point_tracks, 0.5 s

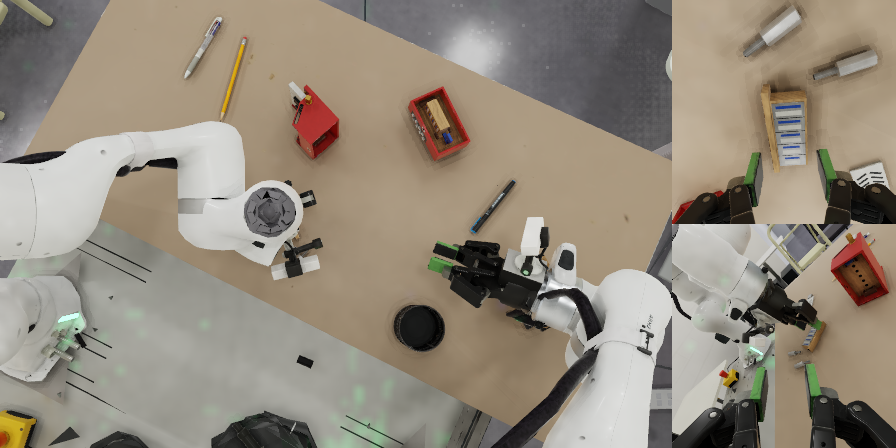R 168 53 996, -92 -33 21, 38 -57 73, 31. L -108 -29 1158, -6 -4 100, -94 33 -4, 47. Camera 1181, 0 -13 -99
0: (510.0, 282.4, 0.970)
1: (434.3, 266.1, 0.977)
2: (442.3, 247.1, 1.015)
10: (276.6, 209.9, 1.038)
11: (262.5, 214.7, 1.157)
12: (296.0, 203.2, 1.159)

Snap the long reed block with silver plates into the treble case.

0: (510.0, 282.5, 0.970)
1: (434.2, 266.4, 0.977)
2: (442.4, 247.0, 1.015)
10: (276.8, 210.1, 1.054)
11: (262.9, 214.7, 1.173)
12: (295.7, 203.4, 1.175)
